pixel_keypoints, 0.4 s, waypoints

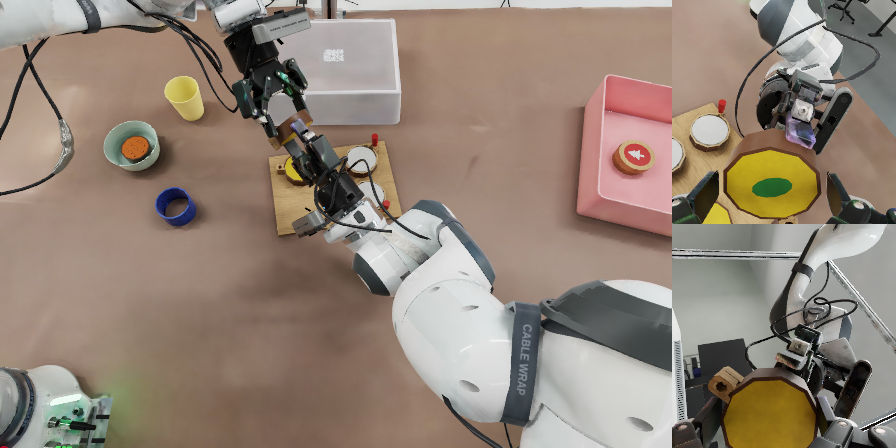R -79 -166 754, -59 -80 -11, 31 -11 -94, 76. L -83 -173 758, 41 85 34, -55 52 -66, 84. Camera 867, 0 -37 -93

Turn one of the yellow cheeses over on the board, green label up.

R496443502450373498461349505 L422258503436371506469341498
